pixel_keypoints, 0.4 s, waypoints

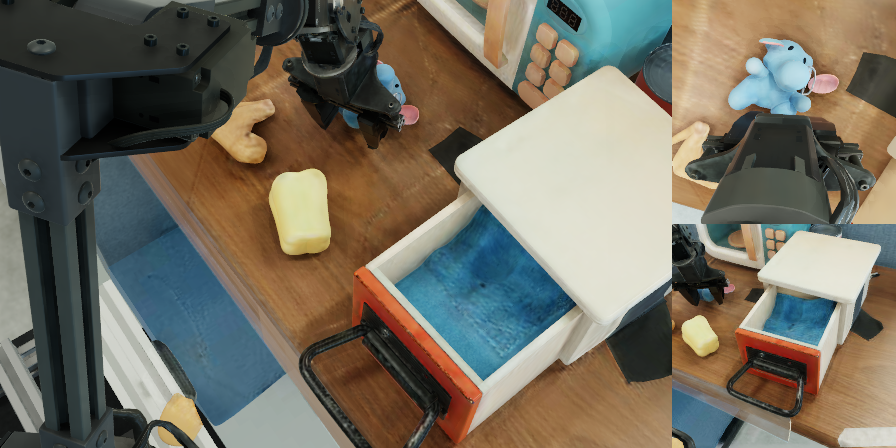R 11 -79 706, 12 41 90, 87 39 -29, 34. Camera 593, 0 -51 -86

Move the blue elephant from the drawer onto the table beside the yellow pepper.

R490169445470296457549345450
